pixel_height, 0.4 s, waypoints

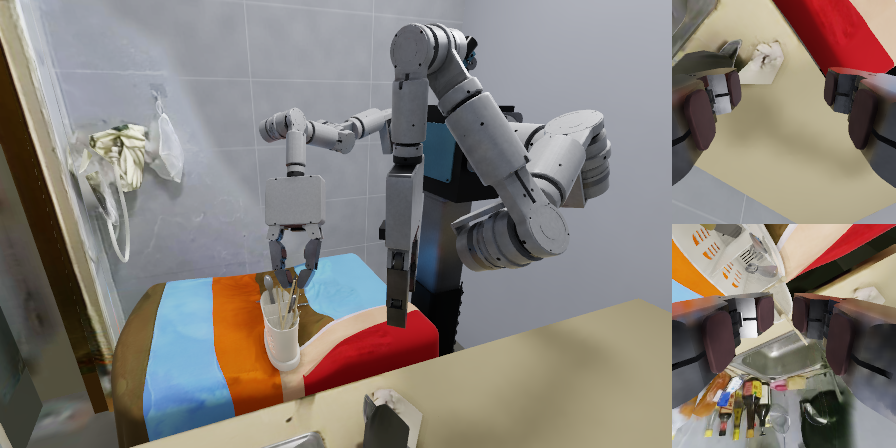R -105 436 735, 1 88 -48, 97 -13 -22, 29. L 132 372 565, 5 100 6, 37 -7 93, 102. Camera 631, 0 34 94, 100 0 0

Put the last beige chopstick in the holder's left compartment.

R294285197500500500498 L403303259500500500499
